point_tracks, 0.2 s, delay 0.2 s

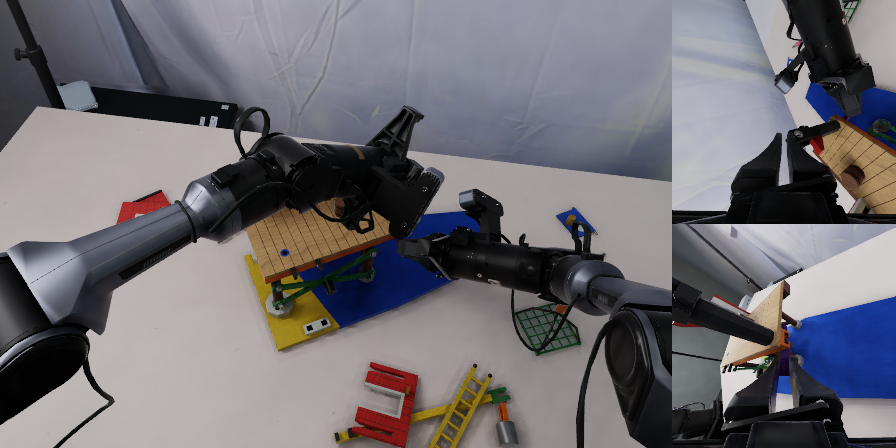R 110 36 765, -75 -11 65, 62 19 76, 13. L 96 -67 664, 63 -9 77, -43 78 44, 7. Camera 734, 0 -61 -79
0: (486.8, 261.2, 0.687)
1: (404.7, 246.3, 0.752)
2: (416.2, 249.8, 0.777)
10: (354.1, 172.3, 0.572)
11: (405.4, 180.0, 0.670)
12: (415.7, 162.9, 0.658)

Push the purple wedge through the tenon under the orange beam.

0: (482.5, 256.7, 0.690)
1: (403.9, 242.0, 0.761)
2: (411.0, 244.2, 0.776)
10: (351.3, 168.5, 0.574)
11: (400.5, 179.6, 0.674)
12: (411.2, 162.2, 0.663)
